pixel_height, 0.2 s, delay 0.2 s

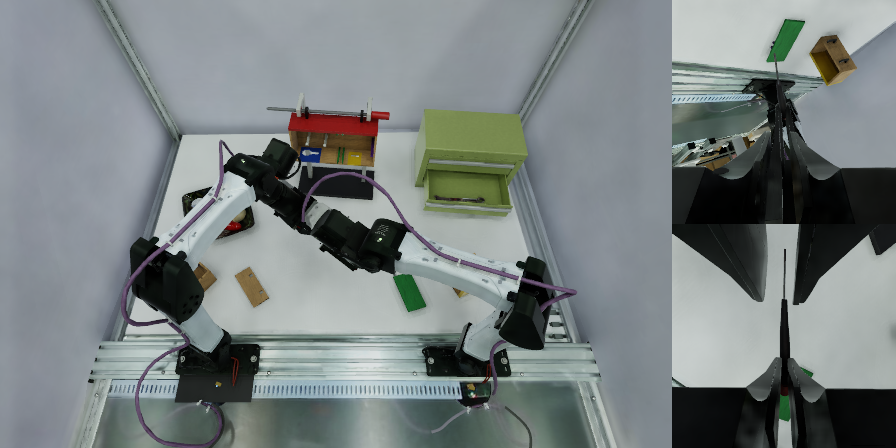R 24 761 386, -23 80 56, 61 -33 72, 8. L -37 731 423, 58 82 -2, 62 -42 67, 17. Camera 951, -1 86 51, 100 1 0

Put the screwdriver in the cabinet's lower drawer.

R361247194503523505492 L324230218499500500499
